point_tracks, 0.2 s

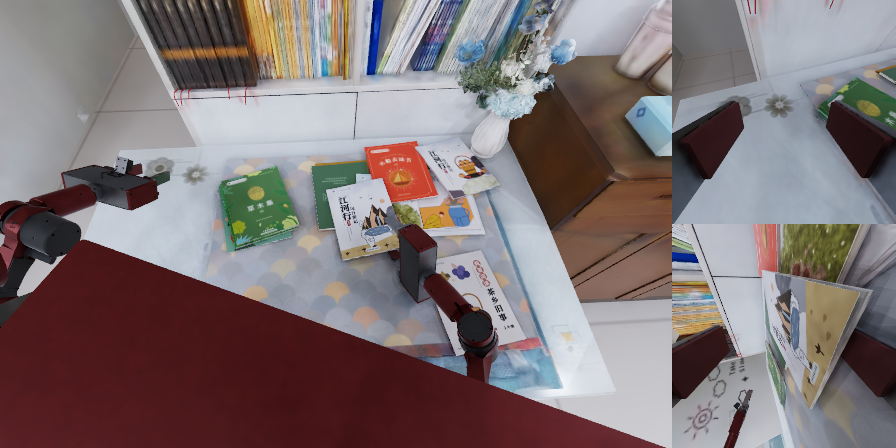R 134 30 772, -37 -53 76, 14 78 61, 92. L -443 -122 767, 25 -40 88, 96 25 -16, 69. Base. Head 19 57. Camera 725, 0 -54 -84
0: (419.9, 268.0, 0.681)
1: (390.5, 218.2, 0.739)
2: (392.0, 253.4, 0.806)
10: (107.0, 188.1, 0.661)
11: (167.3, 177.4, 0.760)
12: (135.1, 169.1, 0.774)
base: (0.000, 0.000, 0.000)
head: (0.329, 1.001)

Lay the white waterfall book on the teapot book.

0: (418.0, 264.2, 0.684)
1: (389.1, 218.1, 0.748)
2: (390.4, 247.6, 0.804)
10: (106.9, 188.1, 0.661)
11: (167.3, 177.5, 0.760)
12: (134.9, 169.1, 0.774)
head: (0.329, 1.000)
